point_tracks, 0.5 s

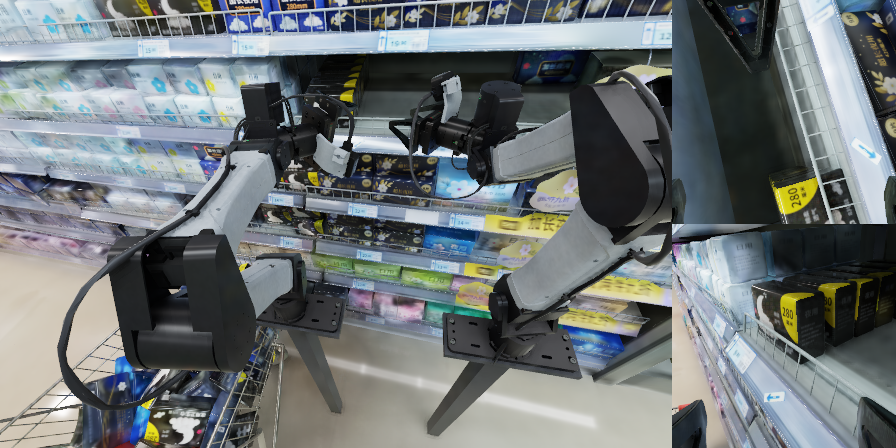R 147 -220 620, -72 -44 54, 69 -52 49, 74. L 19 -187 590, 75 -35 56, -18 71 68, 97. Camera 404, -10 -67 -73
0: (459.3, 135.8, 0.555)
1: (392.3, 127.7, 0.597)
2: (418.0, 112.2, 0.643)
10: (295.8, 142.2, 0.523)
11: (339.8, 155.8, 0.630)
12: (351.6, 101.5, 0.550)

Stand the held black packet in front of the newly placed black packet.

0: (476.7, 172.3, 0.482)
1: (404.4, 143.3, 0.516)
2: (435.0, 135.2, 0.569)
10: (295.9, 142.2, 0.523)
11: (339.8, 156.1, 0.630)
12: (351.7, 101.3, 0.549)
